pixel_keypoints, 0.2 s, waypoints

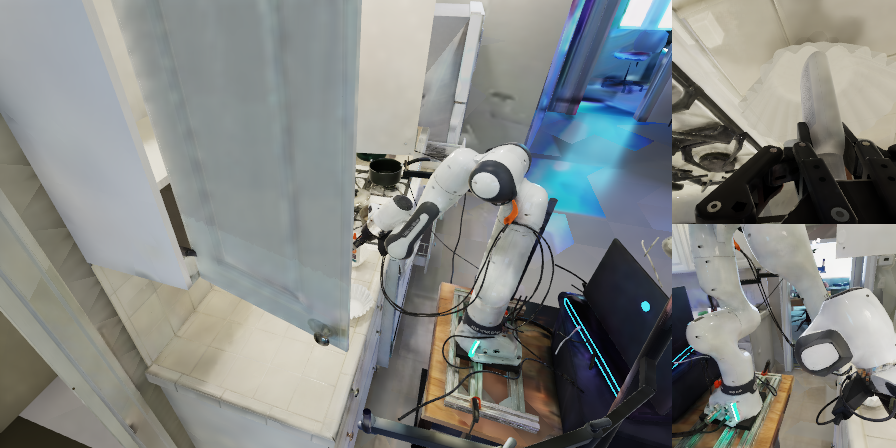R 77 88 1455, -43 46 77, -61 48 -63, 27. Camera 1041, 0 -80 -61

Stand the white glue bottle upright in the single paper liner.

R534513500524525506513539493
